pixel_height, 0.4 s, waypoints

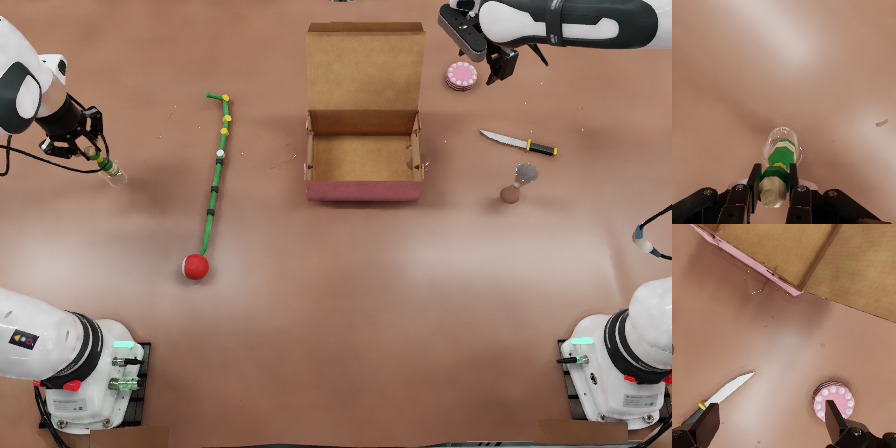R 287 812 678, 1 100 1, -53 0 85, 89. L -545 889 530, 0 100 -2, 69 2 72, 27. Camera 1020, -1 93 37, 100 1 0

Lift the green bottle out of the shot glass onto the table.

R479050137500549502499 L092117191501500499473
